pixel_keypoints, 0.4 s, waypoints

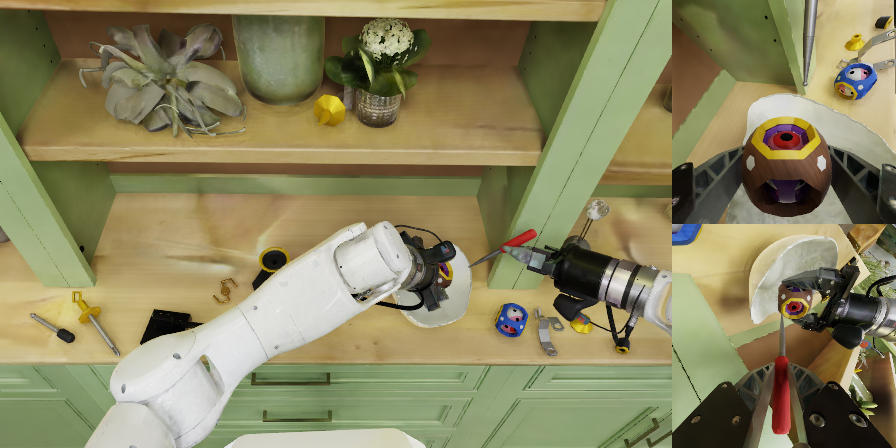R 307 36 907, -75 -28 60, -63 2 -77, 16. L 184 97 993, 48 15 87, 34 87 -34, 66. Camera 909, 2 -65 -76

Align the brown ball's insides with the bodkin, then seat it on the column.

R768555448694519445690519457 L545534488582571486565515486
